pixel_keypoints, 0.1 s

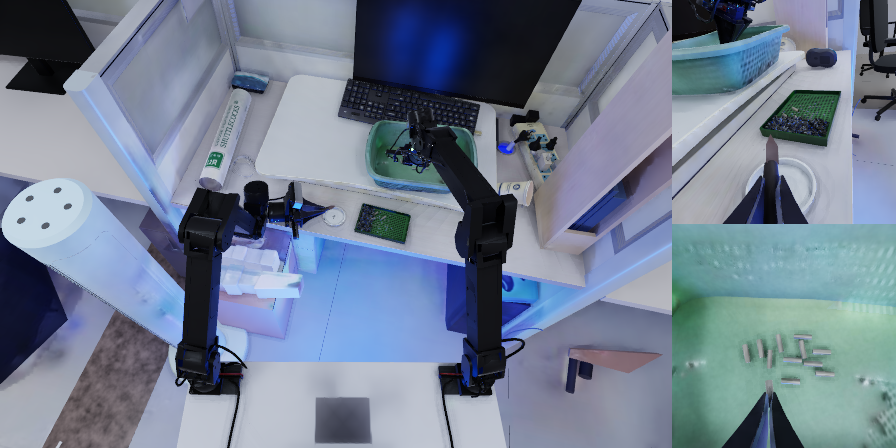R 220 -183 1062, 4 -2 100, 99 10 -4, 3. L -43 -39 1047, 98 -6 17, 13 89 -44, 11. Camera 873, 2 -51 -86

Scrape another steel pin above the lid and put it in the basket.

R588395511577406509582408509 L442483500485484502484474498
